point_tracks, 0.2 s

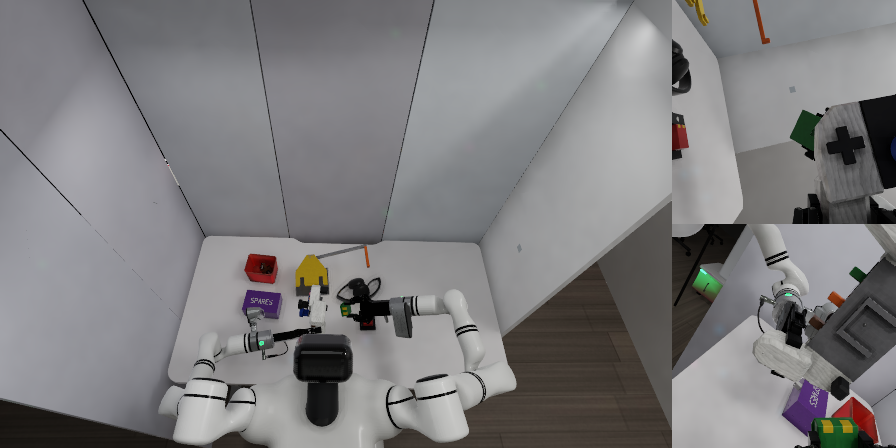R 45 272 1157, -90 14 41, -17 -98 -5, 33. L -58 334 1130, 99 -15 6, 0 -37 -93, 37. Camera 1337, 1 -57 -82
0: (386.2, 307.7, 1.108)
1: (351.5, 317.5, 1.158)
2: (348.7, 301.2, 1.155)
10: (279.1, 337.7, 1.123)
11: (317.0, 330.3, 1.103)
12: (317.8, 332.0, 1.157)

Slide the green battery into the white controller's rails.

0: (383.6, 305.2, 1.103)
1: (346.1, 309.8, 1.143)
2: (344.4, 298.4, 1.127)
10: (279.1, 337.7, 1.123)
11: (317.3, 330.8, 1.121)
12: (317.6, 331.4, 1.139)
